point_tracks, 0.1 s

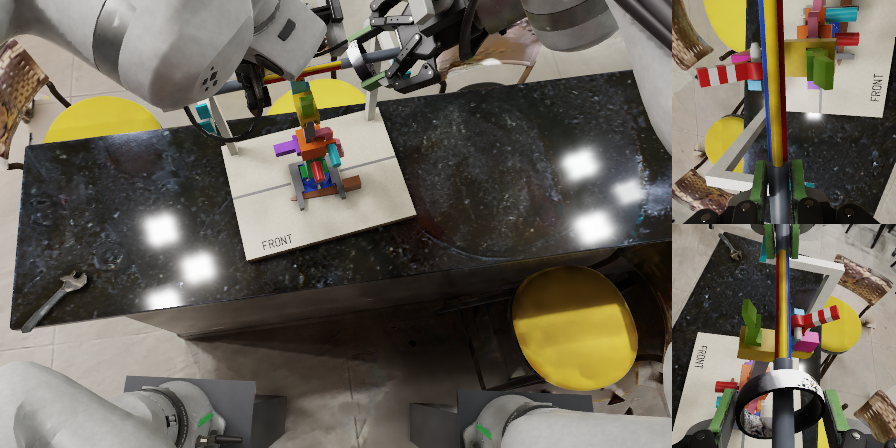R 38 -229 670, -80 27 53, -26 -96 10, 59. L -114 -192 637, -9 9 99, 26 96 -6, 15. Camera 917, -1 -32 -95
0: (441.0, 19.8, 0.607)
1: (370.5, 88.3, 0.666)
2: (355.6, 36.6, 0.674)
10: (242.4, 38.5, 0.518)
11: (254.9, 93.5, 0.636)
12: (248.4, 69.2, 0.638)

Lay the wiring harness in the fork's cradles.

0: (441.0, 19.7, 0.607)
1: (372.7, 95.9, 0.665)
2: (353.3, 28.8, 0.675)
10: (242.4, 38.5, 0.518)
11: (253.5, 88.3, 0.636)
12: (249.8, 74.3, 0.638)
